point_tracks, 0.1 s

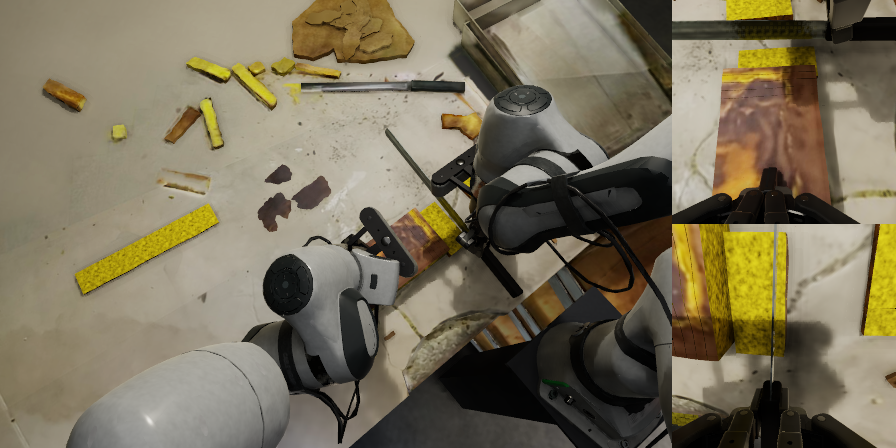R 267 43 917, 9 57 82, 79 -54 29, 17. L 82 74 906, 40 0 91, 56 79 -25, 1. Camera 943, 0 -31 -95
0: (492.5, 208.4, 0.819)
1: (474.3, 253.0, 0.912)
2: (488.5, 241.7, 0.923)
10: (357.2, 270.0, 0.796)
11: (384.7, 269.4, 0.903)
12: (378.1, 260.1, 0.908)

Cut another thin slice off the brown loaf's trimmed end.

0: (502.2, 200.8, 0.828)
1: (487.1, 243.2, 0.923)
2: (494.5, 237.1, 0.929)
10: (358.7, 270.8, 0.794)
11: (386.4, 269.3, 0.901)
12: (379.6, 260.3, 0.906)
